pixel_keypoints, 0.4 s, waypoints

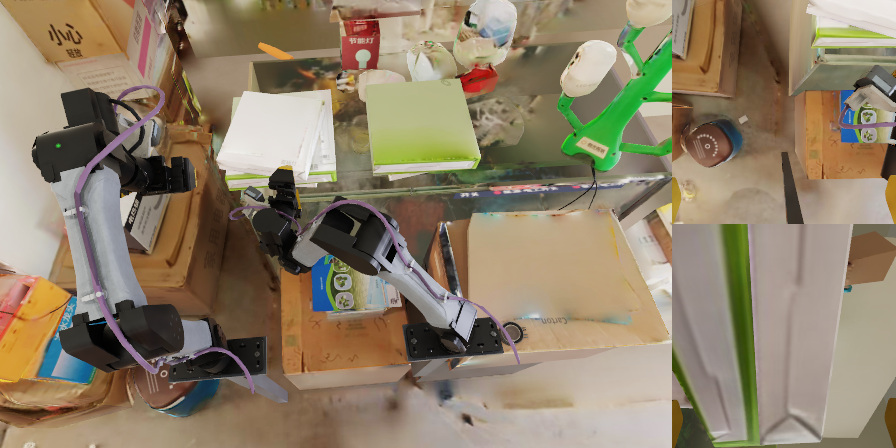R -111 -104 966, 17 -87 47, -5 -48 -87, 93. L -330 -78 732, 1 4 100, 100 -10 -1, 93. Camera 896, -2 -47 -88

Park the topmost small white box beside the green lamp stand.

R451484515464443514459401516
